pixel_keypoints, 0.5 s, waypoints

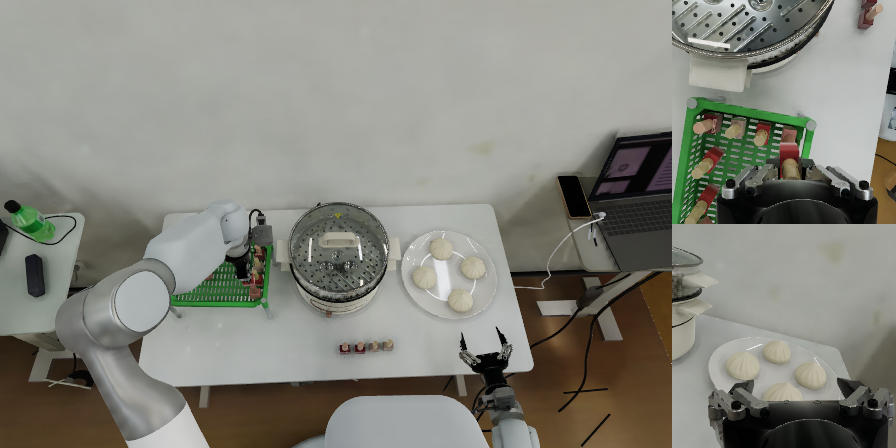R 395 294 1188, -2 -67 75, 97 -21 -16, 90. L -239 146 1170, -2 49 87, 16 86 -48, 21. Camera 1348, 1 -49 -87

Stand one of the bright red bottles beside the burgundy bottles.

L440588496445621499444603495
